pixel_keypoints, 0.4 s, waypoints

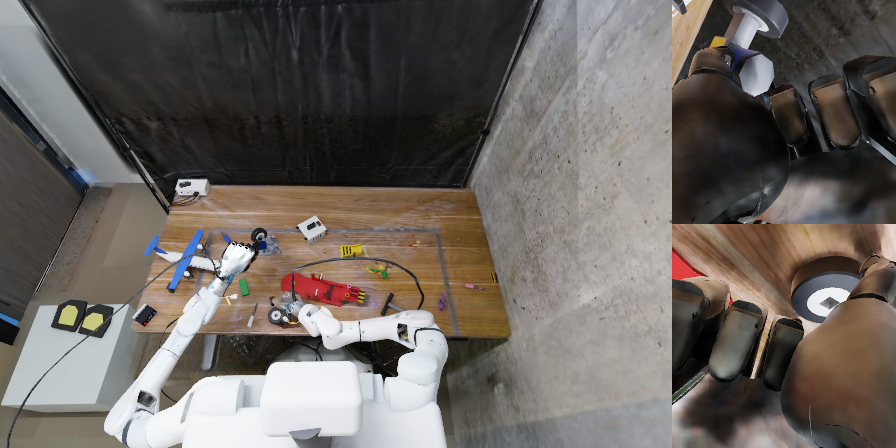R -226 354 1389, -26 60 75, 37 78 -50, 75, tips -37 -119 241, -35 -208 242, -7 -144 142, 13 -146 138, 32 -150 128. L -285 82 1285, 25 -32 91, 23 -90 -38, 30, tips -33 149 232, -35 190 233, -12 152 144, 5 158 133, 24 162 123. Camera 1373, 2 -55 -83

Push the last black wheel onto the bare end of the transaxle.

R447615501439621499445650503t500499500 L406554500422530504422538496t500500500m500500500
